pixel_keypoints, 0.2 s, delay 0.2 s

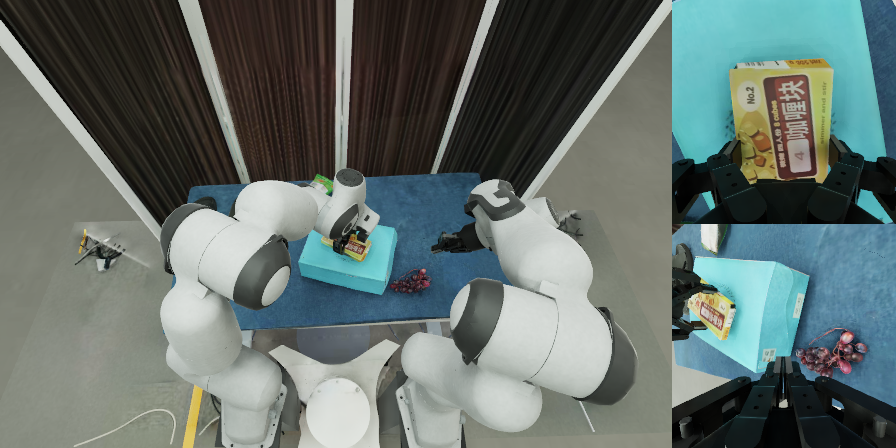R 298 73 1076, -60 31 74, 80 32 51, 1. L 36 59 1182, 0 54 84, -50 73 -46, 70. Camera 1164, 0 -53 -85

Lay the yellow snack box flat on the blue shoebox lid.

R636519500599536502602537498 L512499514507538521515521505
